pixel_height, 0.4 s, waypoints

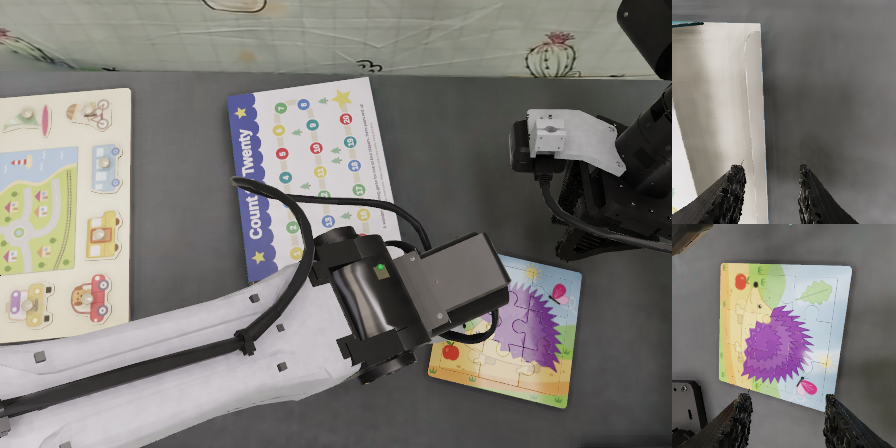R 209 496 143, -32 89 -33, 16 39 90, 38. L 15 577 86, -3 98 20, 14 20 -97, 29. Camera 620, 0 96 29, 100 0 0

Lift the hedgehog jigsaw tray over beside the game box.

R539249058506498476499 L450353069505531503515
